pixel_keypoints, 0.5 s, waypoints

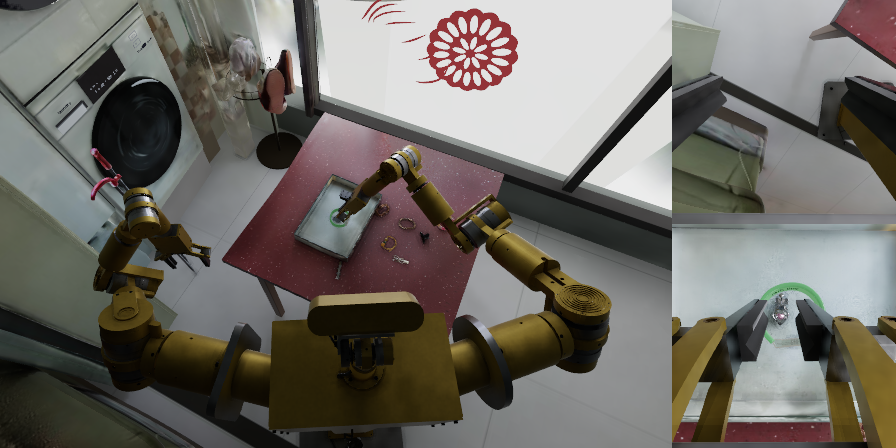R 13 -33 1358, -35 29 89, 44 -79 43, 25. L -455 132 1224, 2 51 86, 100 -6 1, 91. Camera 1217, -1 -49 -87

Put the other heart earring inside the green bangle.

R519460479502486479509469483 L344537500375561500340564500
